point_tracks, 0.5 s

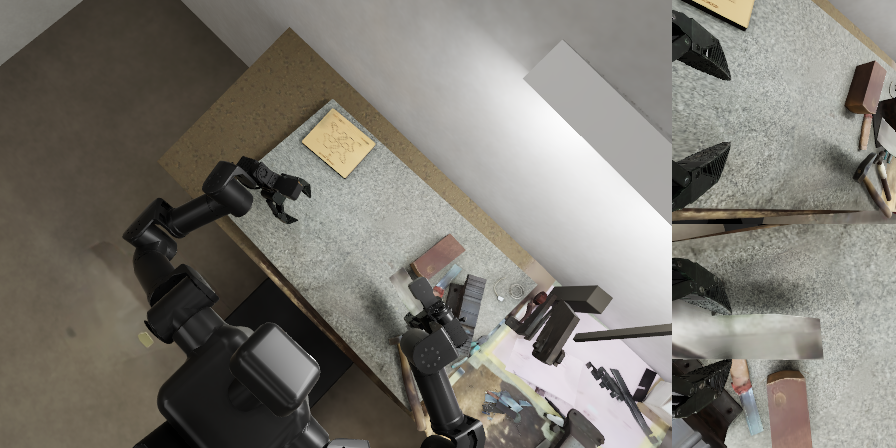R 248 252 1245, -10 2 99, 85 -52 10, 57. L -99 -46 1301, 50 40 77, -47 87 -15, 78. Camera 1407, 1 -16 -99
0: (432.4, 316.5, 1.126)
1: (408.3, 315.6, 1.241)
2: (429.8, 301.6, 1.249)
10: (281.2, 191.8, 1.209)
11: (296.7, 223.0, 1.294)
12: (311.8, 195.9, 1.308)

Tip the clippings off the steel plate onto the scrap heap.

0: (397.6, 287.7, 1.200)
1: (380.0, 289.2, 1.315)
2: (394.5, 277.1, 1.323)
10: (281.2, 191.8, 1.209)
11: (296.7, 223.1, 1.294)
12: (311.8, 195.7, 1.308)
